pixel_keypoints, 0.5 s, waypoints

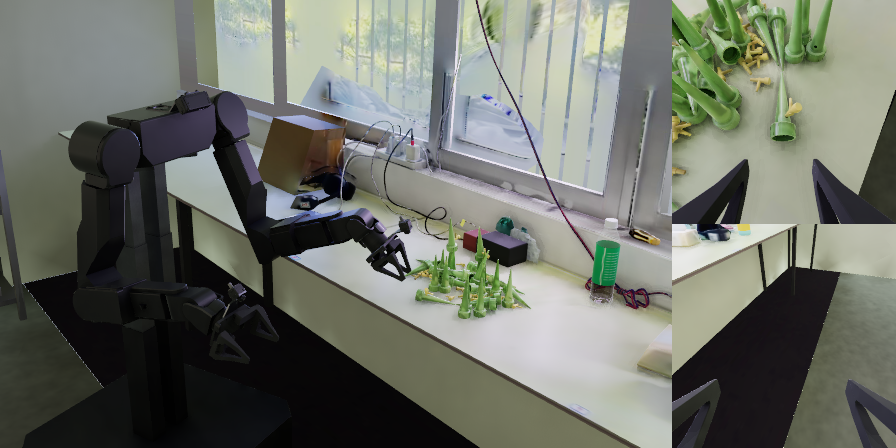R -161 259 1569, 80 49 -34, -53 31 -79, 99. L 171 123 1883, 66 75 0, -37 32 -87, 49. Base. Camera 829, 0 -94 -34

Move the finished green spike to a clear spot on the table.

R382638500 L550547504577609503585591507 B500500500
